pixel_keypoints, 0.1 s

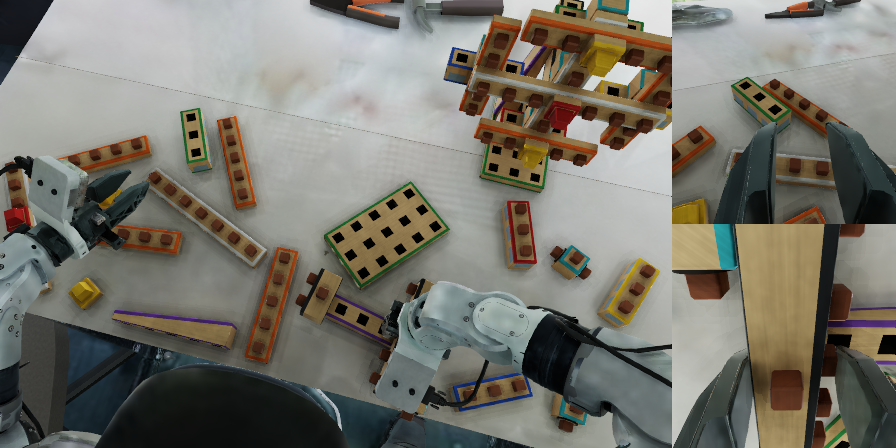R 90 148 644, -11 34 93, -90 -42 5, 43. L -250 -52 608, 51 -62 60, 85 48 -22, 27. Camera 687, 0 -38 -92

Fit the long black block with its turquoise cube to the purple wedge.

R595649498600692498538649500 L215531500315452499283423501
